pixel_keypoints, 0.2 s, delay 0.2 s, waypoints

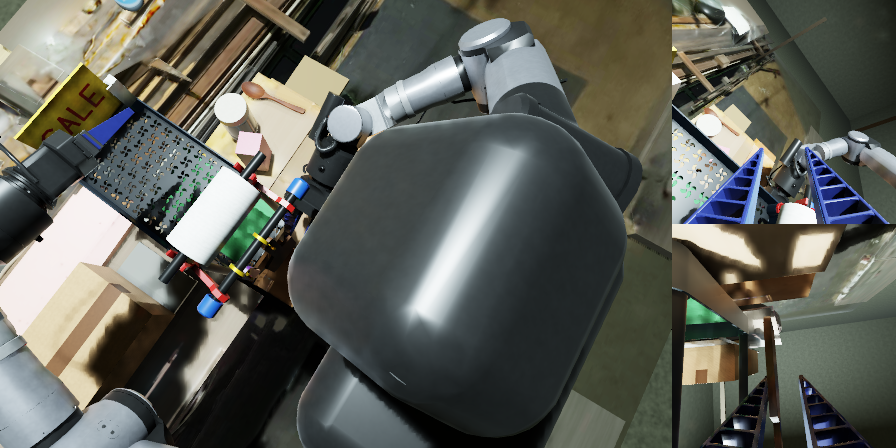R -92 44 847, -42 81 40, 82 53 -21, 31. L -295 -147 540, 46 -76 46, 67 -5 -74, 42. Camera 950, 0 -18 -98

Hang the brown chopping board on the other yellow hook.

R483448487450508489472530487 L219434500293332497280351503
